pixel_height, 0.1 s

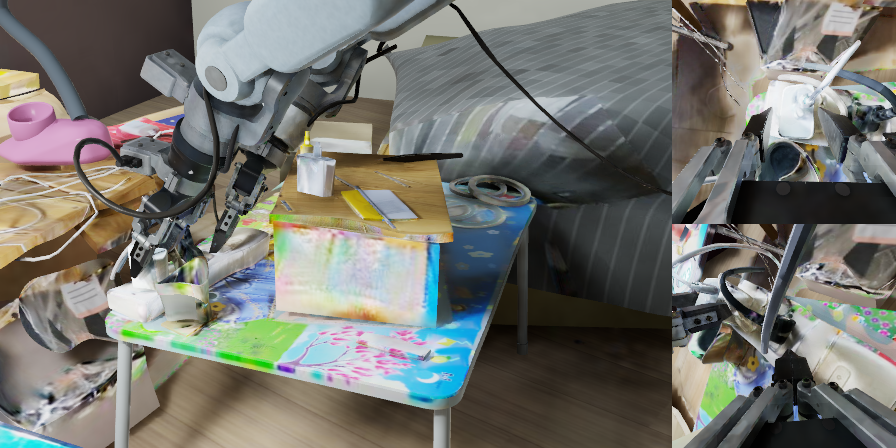R -150 419 923, -44 77 -46, -5 49 87, 0. L -214 400 841, -45 87 22, 43 -1 90, 45. Camera 457, 0 38 92, 100 -1 0

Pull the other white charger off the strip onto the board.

R219254031501500499500 L148262058500500500499
